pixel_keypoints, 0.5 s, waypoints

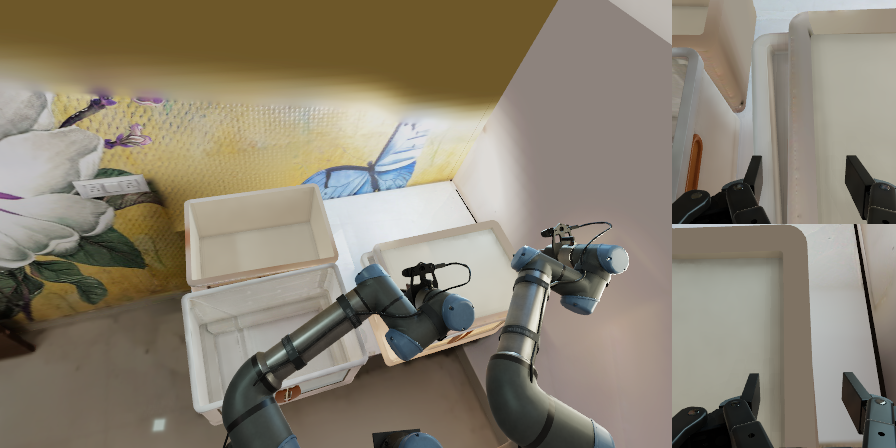R 628 105 1217, -25 5 97, 95 -17 26, 59. L 188 196 1086, -26 0 96, 95 -17 26, 58. Camera 1342, 13 -57 -81

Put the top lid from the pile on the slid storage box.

R708558527672557525688551523 L575610540568594534547602537
